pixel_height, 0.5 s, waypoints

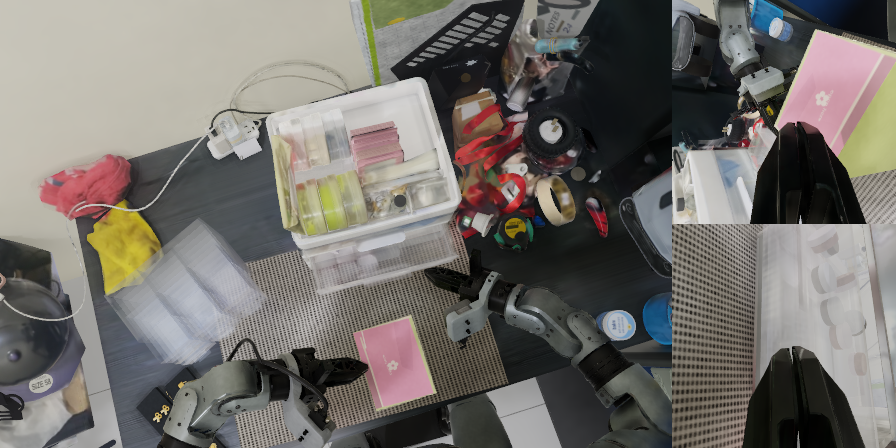R 103 900 120, -81 45 37, -14 -77 63, 0. L -9 773 -22, 88 47 10, -37 80 -47, 0. Camera 1006, -5 97 22, 100 5 0

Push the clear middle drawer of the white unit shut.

R433270107501502500500 L360369233500500500500
